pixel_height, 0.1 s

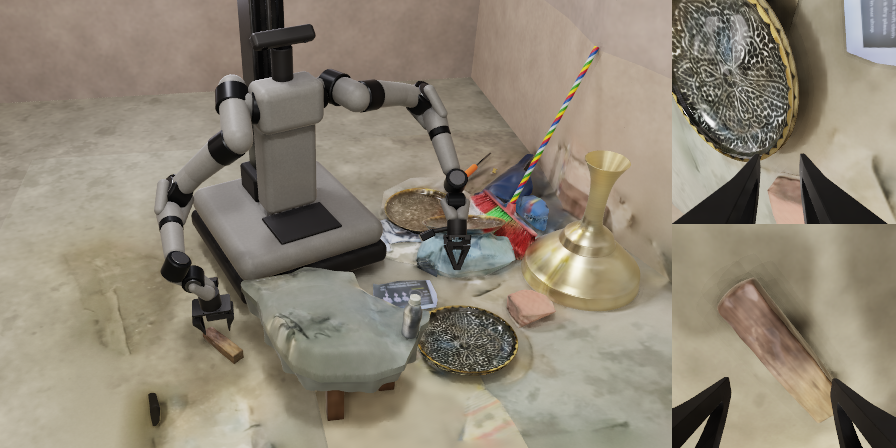R -328 1300 1394, 6 100 5, 98 -7 16, 63. L 351 1224 1575, 0 81 -58, 0 58 81, 25. Camera 1373, 0 56 83, 100 0 0

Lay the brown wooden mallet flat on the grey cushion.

R217329063505474503501 L457266148500500500501
